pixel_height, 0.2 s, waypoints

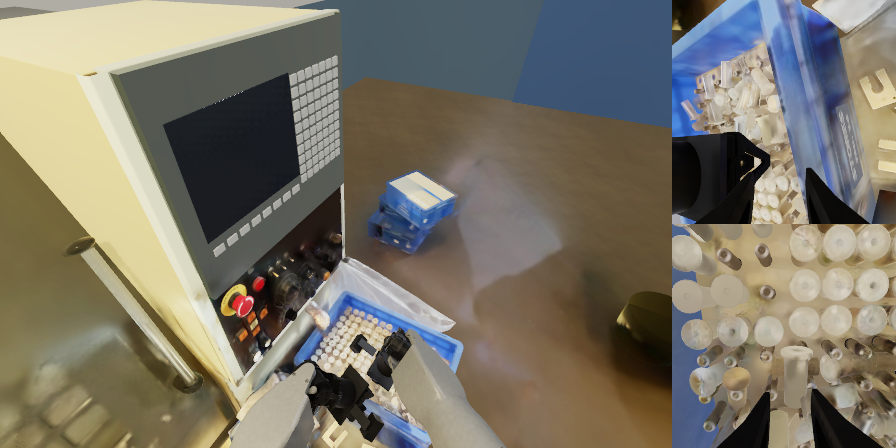R 90 906 420, -21 97 15, 56 0 83, 25. L 49 821 325, 55 81 18, -61 54 -58, 32. Base. Camera 1049, -2 65 76, 100 3 0

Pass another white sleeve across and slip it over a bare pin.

R378375143500500500499 L366400228500500500501 B500500500
